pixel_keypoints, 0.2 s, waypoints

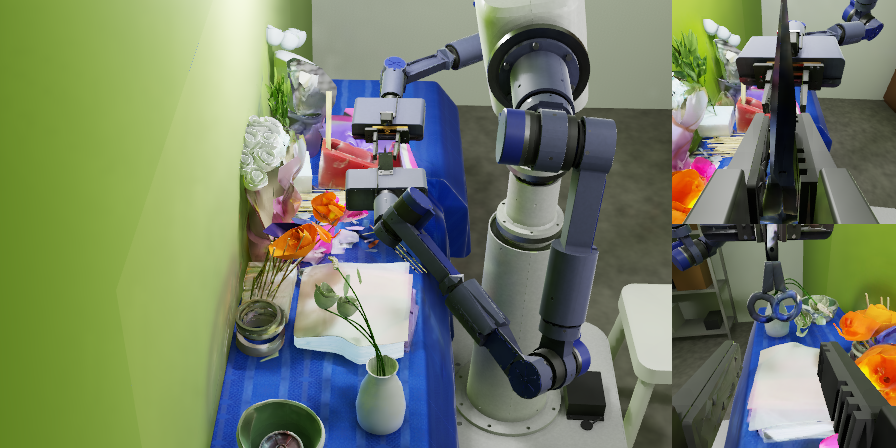R 101 -145 2260, -11 73 -68, -99 -3 12, 33. L 95 -113 2142, 2 -46 89, 100 -1 -3, 10. Camera 1552, 0 -79 -62

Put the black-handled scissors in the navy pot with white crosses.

R559321502563393512535390515 L549462472550434477540434476
